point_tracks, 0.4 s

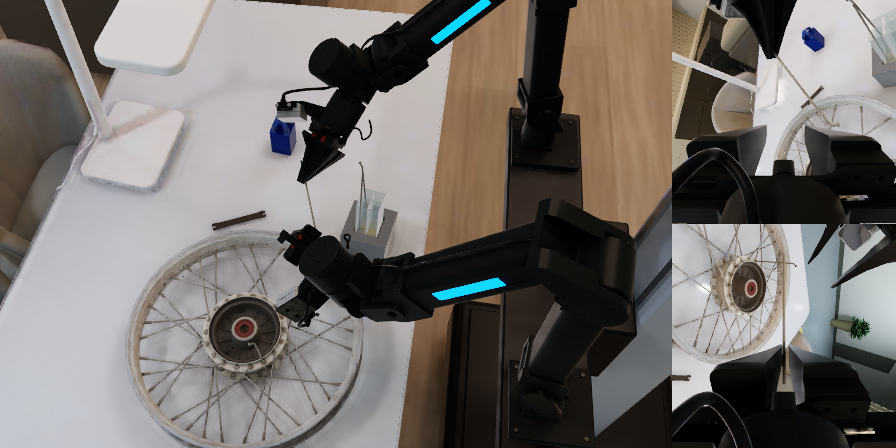R -50 -76 1112, -52 85 10, -26 -5 -96, 2. L -48 26 1050, -45 -35 82, 67 48 57, 35. Camera 1218, 0 -53 -85
0: (343.9, 112.6, 1.100)
1: (307.4, 177.6, 1.122)
2: (303.2, 176.0, 1.101)
10: (340.1, 273.7, 0.951)
11: (316.9, 249.5, 1.066)
12: (292.1, 232.7, 1.034)

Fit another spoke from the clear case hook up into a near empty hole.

0: (345.8, 126.2, 1.102)
1: (304.5, 188.2, 1.118)
2: (297.2, 183.4, 1.103)
10: (339.7, 272.4, 0.950)
11: (317.1, 247.4, 1.065)
12: (291.8, 229.9, 1.032)
